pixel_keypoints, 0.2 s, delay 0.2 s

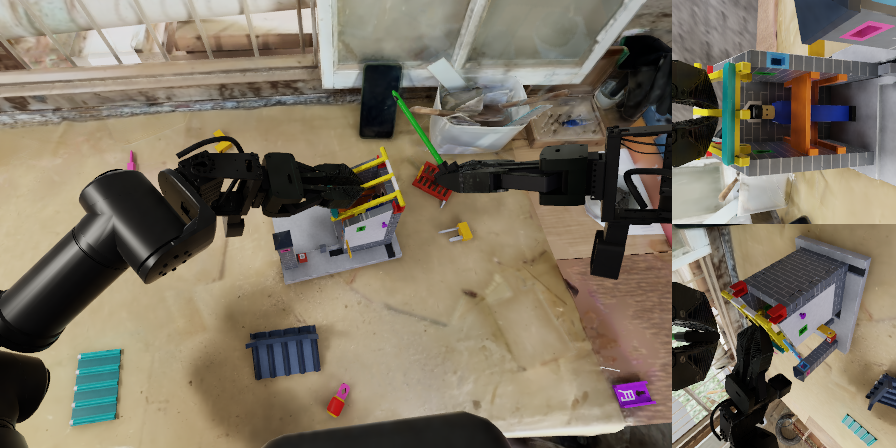R 153 -66 523, -84 -5 54, -52 36 -77, 9. L 40 -62 617, 88 -4 47, -25 -89 39, 7. Camera 718, 0 -40 -91

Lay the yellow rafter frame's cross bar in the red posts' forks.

R706426500611426493607433506 L457449520522442516525457521
